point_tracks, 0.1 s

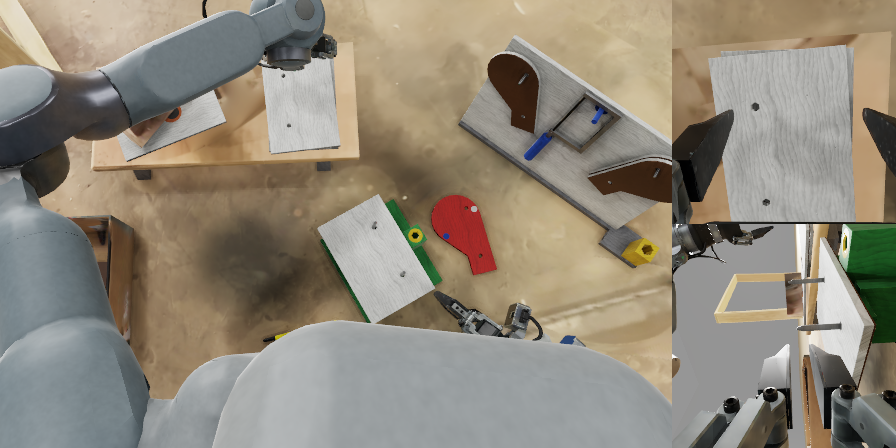R 178 124 1023, -76 -63 13, 0 20 98, 14. L -63 -298 1063, 0 -11 99, 100 -4 0, 82. Camera 1190, 0 -20 -98
0: (496.2, 342.6, 1.008)
1: (441.9, 295.7, 1.006)
2: (438.5, 297.2, 1.039)
10: (296.2, 43.6, 0.944)
11: (329.0, 54.9, 1.063)
12: (271.9, 57.3, 1.063)

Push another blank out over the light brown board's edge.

0: (496.2, 342.6, 1.008)
1: (441.8, 295.8, 1.006)
2: (438.5, 297.2, 1.039)
10: (291.4, 27.3, 0.980)
11: (321.8, 38.6, 1.100)
12: (266.7, 43.8, 1.098)
